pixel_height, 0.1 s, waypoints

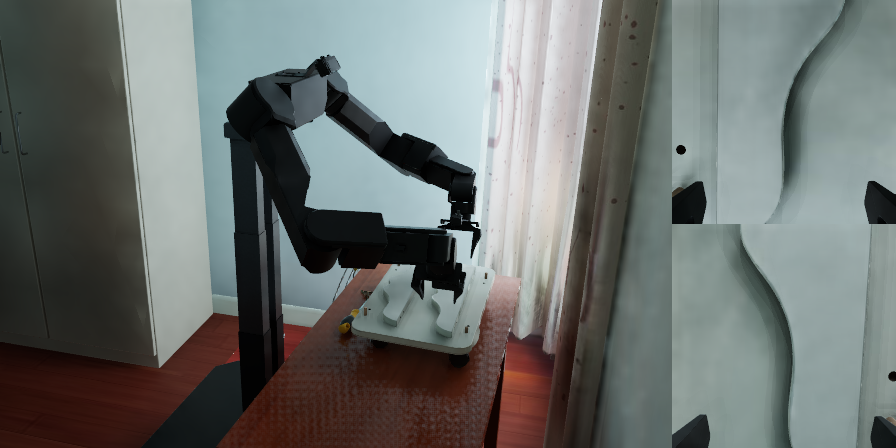R 247 715 1452, 10 93 35, 96 1 -29, 73. L 336 711 1716, -9 94 -34, -96 1 29, 74. Base. Camera 863, 0 34 94, 100 0 0

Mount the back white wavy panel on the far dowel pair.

R442296150499502500502 L459253153501500499501 B500500500
